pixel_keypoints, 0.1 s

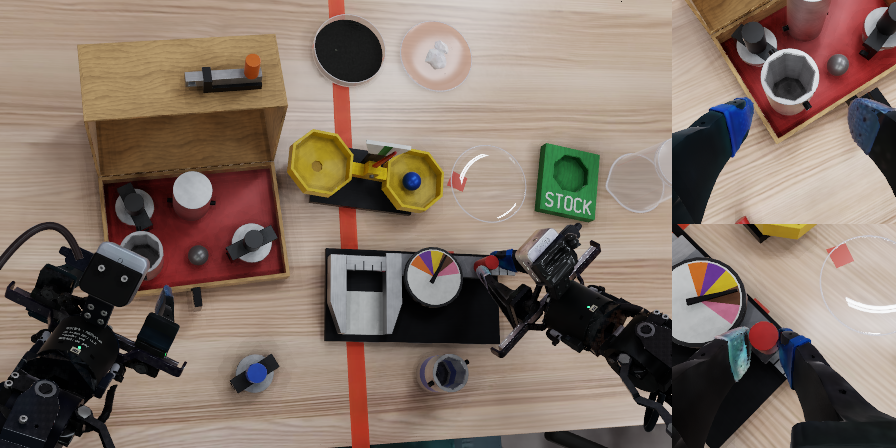R 170 46 887, -63 -38 68, 70 -66 28, 16. L -196 52 768, 16 -48 86, 90 44 8, 61. Camera 873, 20 -20 -96

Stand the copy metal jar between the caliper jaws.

R741634500645570503657552497 L238690503331601503250547501
